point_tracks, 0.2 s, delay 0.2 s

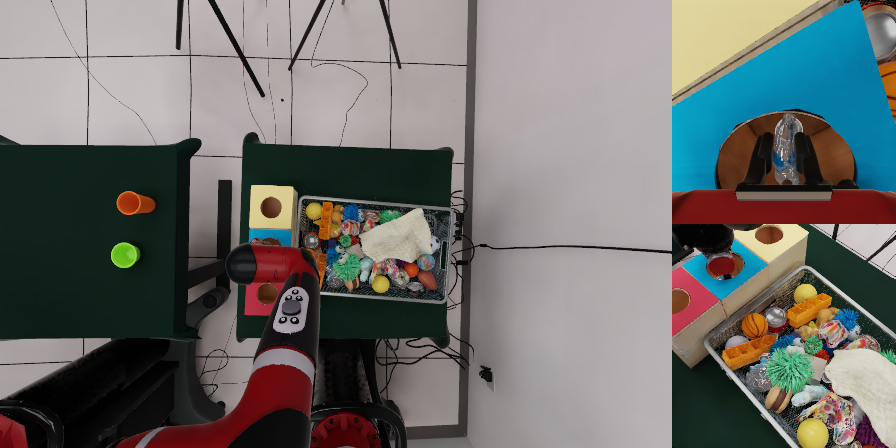R -205 82 921, 0 -3 100, 85 53 1, 16. Camera 1036, 2 0 -100
0: (261.8, 255.0, 0.801)
1: (266.7, 246.8, 0.921)
2: (276.5, 252.8, 0.921)

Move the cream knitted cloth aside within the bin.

0: (265.2, 252.1, 0.806)
1: (267.1, 243.7, 0.926)
2: (280.3, 252.1, 0.927)
